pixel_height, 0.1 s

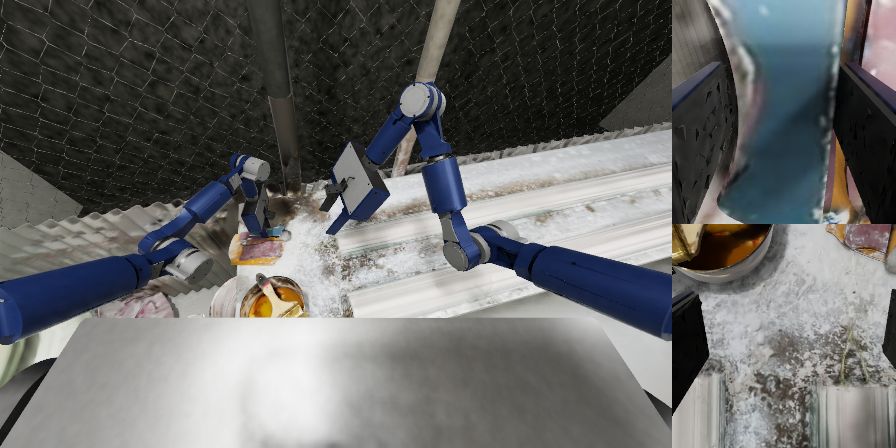R -18 429 325, -48 87 -12, -25 0 97, 66. L -273 690 465, -1 100 -8, 5 -8 -100, 37. Base. Camera 720, 0 81 58, 100 0 0

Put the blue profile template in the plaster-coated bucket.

R329219291 L261230052500500500492 B500500499
